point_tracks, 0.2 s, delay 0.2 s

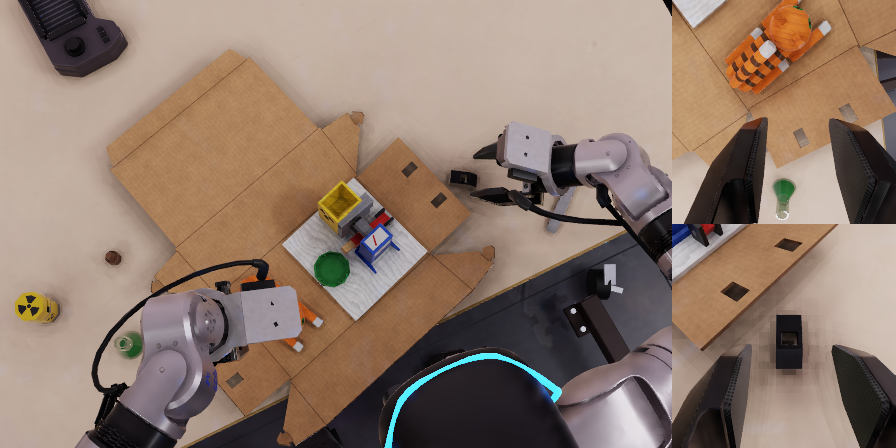R 181 -61 922, -77 5 64, 13 -97 23, 47. L -107 112 795, 17 14 98, 16 97 -17, 36. Camera 918, 0 -22 -98
0: (573.9, 165.3, 0.845)
1: (478.5, 200.7, 0.914)
2: (482.8, 149.9, 0.929)
10: (198.1, 326.8, 0.678)
11: (240.6, 353.7, 0.790)
12: (233.5, 302.1, 0.800)

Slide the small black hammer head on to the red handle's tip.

0: (560.9, 168.7, 0.859)
1: (468.7, 204.0, 0.929)
2: (473.1, 153.5, 0.945)
10: (198.0, 326.4, 0.678)
11: (240.7, 353.6, 0.790)
12: (233.5, 301.7, 0.800)
